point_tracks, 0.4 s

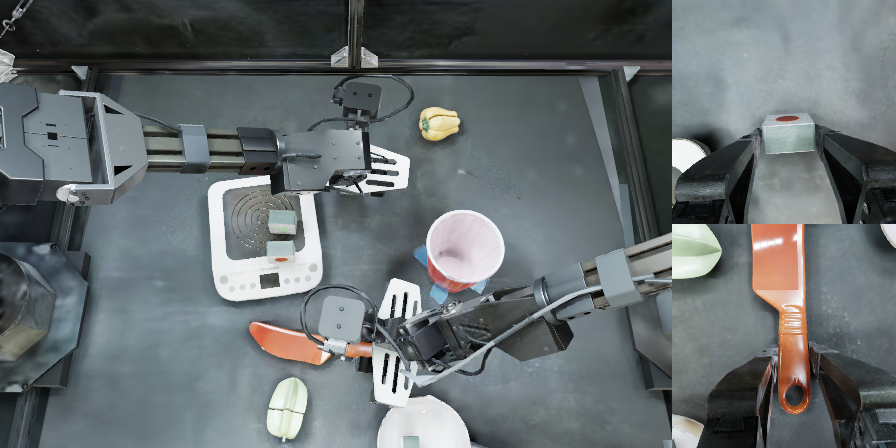R 33 170 804, -46 27 85, 17 -91 38, 23. L 25 -61 890, 4 5 100, 99 11 -4, 36. Camera 823, 0 -39 -92
0: (411.5, 341.3, 0.703)
1: (358.4, 366.4, 0.796)
2: (363.2, 334.7, 0.812)
10: (352.1, 171.7, 0.770)
11: (371.7, 185.0, 0.889)
12: (334.2, 181.1, 0.891)

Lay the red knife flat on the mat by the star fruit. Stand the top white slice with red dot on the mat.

0: (412.6, 341.4, 0.704)
1: (358.6, 373.5, 0.794)
2: (365.6, 328.0, 0.817)
10: (352.1, 171.8, 0.770)
11: (378.0, 185.7, 0.889)
12: (327.8, 180.5, 0.892)
